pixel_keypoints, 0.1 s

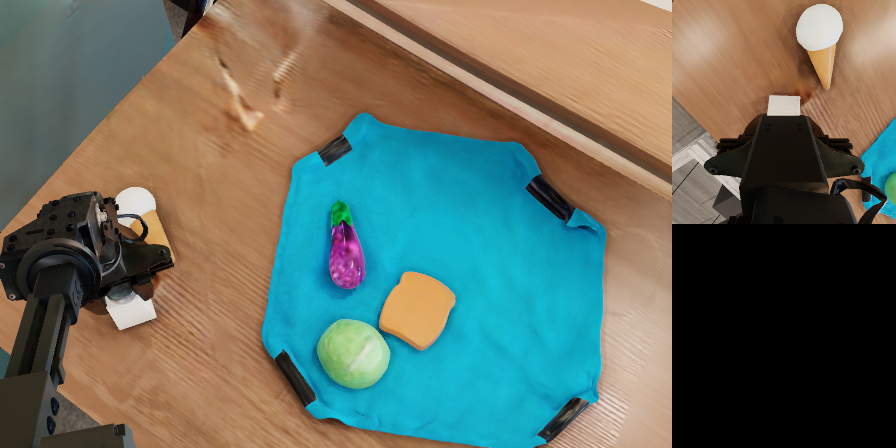R -184 59 746, -1 38 92, 94 -32 14, 30. Camera 754, 0 -39 -92

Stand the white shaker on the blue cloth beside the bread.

R250522491264609493306587491
